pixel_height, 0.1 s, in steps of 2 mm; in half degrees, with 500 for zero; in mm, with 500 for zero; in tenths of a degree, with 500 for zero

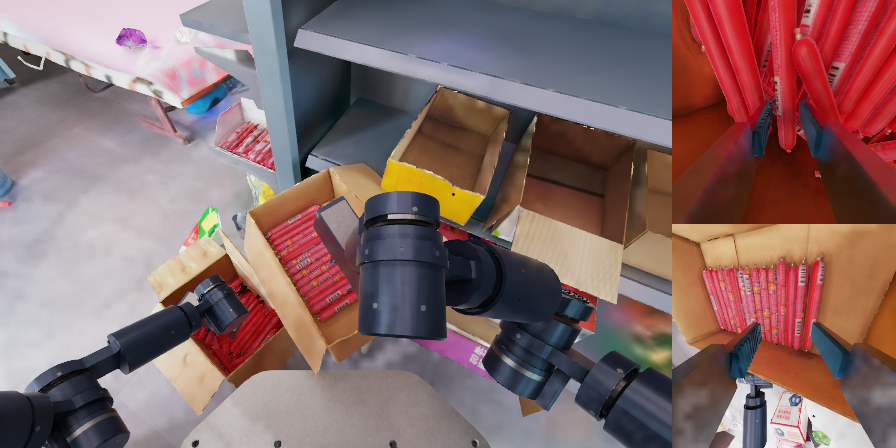R 14 497 265, -13 94 32, 55 34 -76, 48. L -352 920 307, -27 96 2, 90 27 -34, 26. Base. Camera 1063, 0 80 60, 100 0 0

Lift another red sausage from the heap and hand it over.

R344273283500500500499 L214331070500500500499 B500500500
